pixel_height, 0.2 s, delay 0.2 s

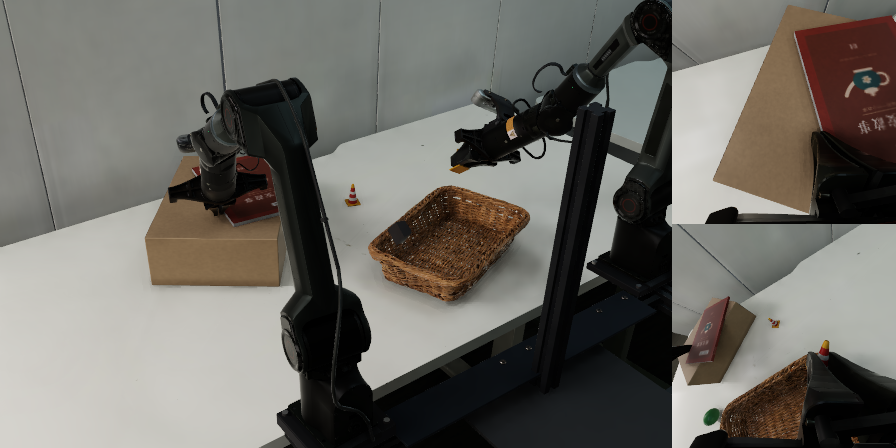R 241 673 1307, -62 65 44, 78 49 39, 15. L -207 690 1160, -14 84 52, 96 0 26, 2. Camera 805, 0 53 85, 100 0 0

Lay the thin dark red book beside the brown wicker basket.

R466153094562449494485 L248208112494484498501
